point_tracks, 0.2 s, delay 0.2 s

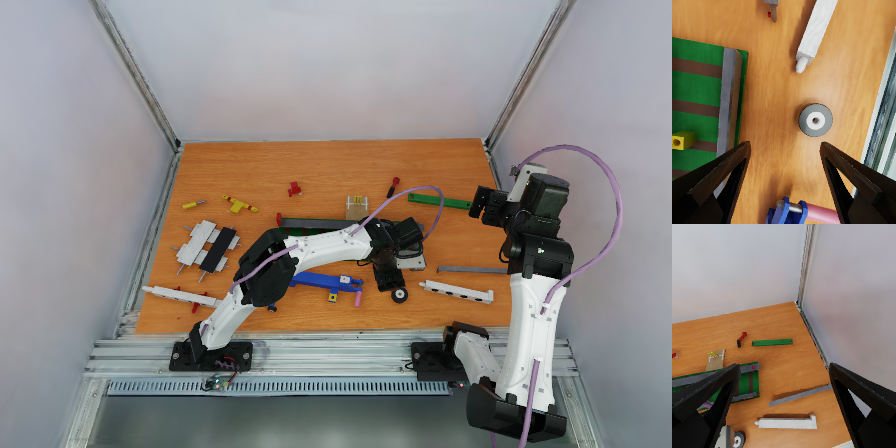R 358 -55 745, 19 -42 89, 97 20 -11, 92. L 150 139 950, 28 48 83, 12 84 -52, 72. Camera 944, 0 -52 -85
0: (518.5, 221.5, 0.639)
1: (476.5, 193.0, 0.752)
2: (530.4, 203.3, 0.739)
10: (383.5, 257.7, 0.850)
11: (394.5, 290.9, 0.926)
12: (387.6, 259.9, 0.974)

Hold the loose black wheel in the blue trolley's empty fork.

0: (518.4, 221.5, 0.639)
1: (476.5, 193.1, 0.752)
2: (530.3, 203.4, 0.739)
10: (390.6, 266.1, 0.837)
11: (398.5, 299.5, 0.914)
12: (394.2, 267.5, 0.961)
